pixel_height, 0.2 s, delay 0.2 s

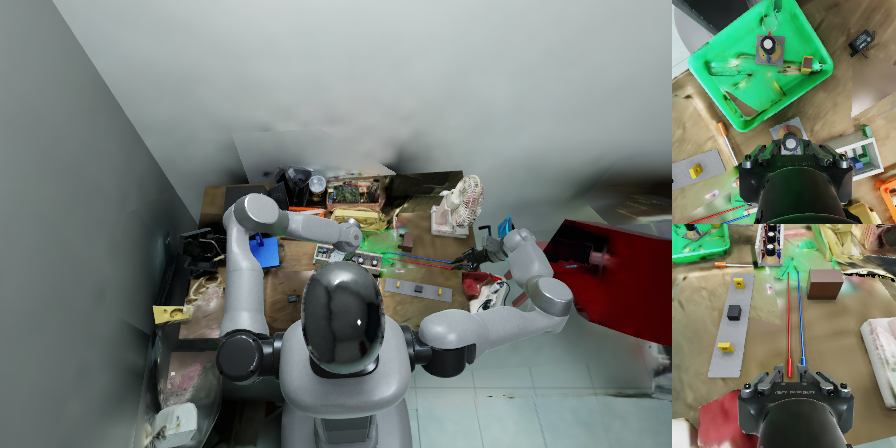R 428 1467 638, -56 82 10, 19 0 98, 20. L 4 1423 595, 0 100 0, -86 0 51, 28. Camera 1502, -2 87 49, 100 2 0

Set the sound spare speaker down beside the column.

R453266035500500500500 L345274055501499500472
